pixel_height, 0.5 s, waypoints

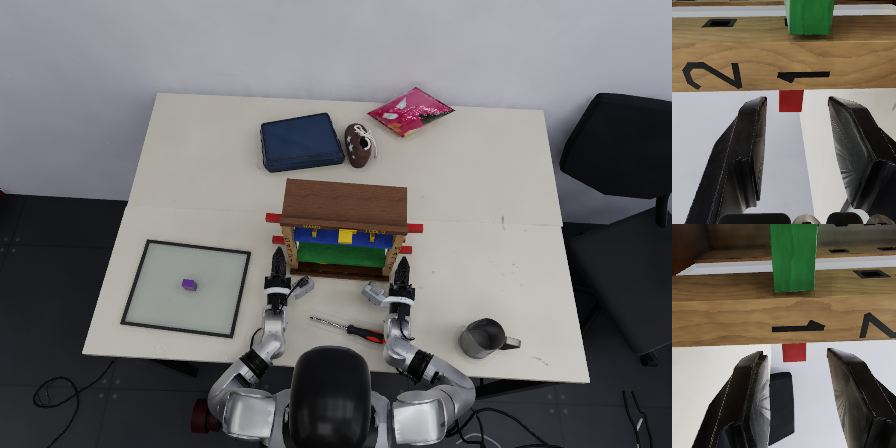R 180 1023 365, 13 0 99, 0 -100 0, 34. L -118 1024 387, 1 1 100, 0 100 -1, 33. Camera 1096, 2 91 42, 100 -2 0

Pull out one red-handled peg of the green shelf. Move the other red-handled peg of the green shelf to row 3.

R404250073500501500501 L280240072500500500501
